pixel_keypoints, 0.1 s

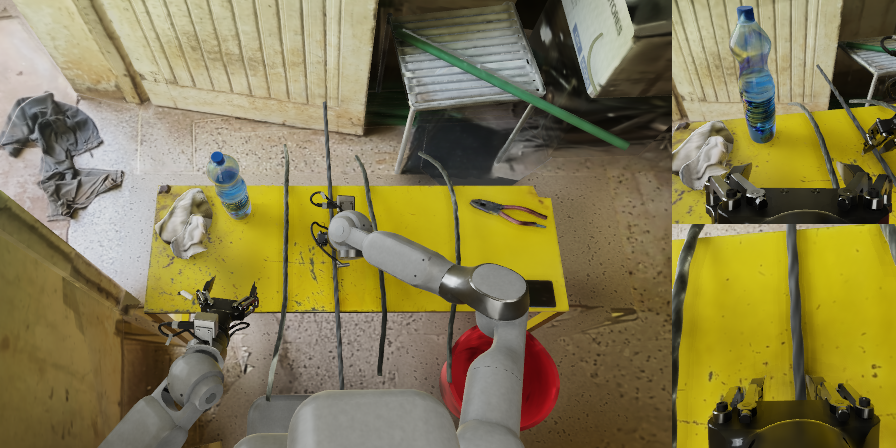R -19 52 1481, -18 12 98, 98 3 18, 41. L -227 126 1228, 9 -53 84, 99 11 -3, 88. Camera 1407, 2 -38 -92

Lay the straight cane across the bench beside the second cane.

R502522492481528492506529493
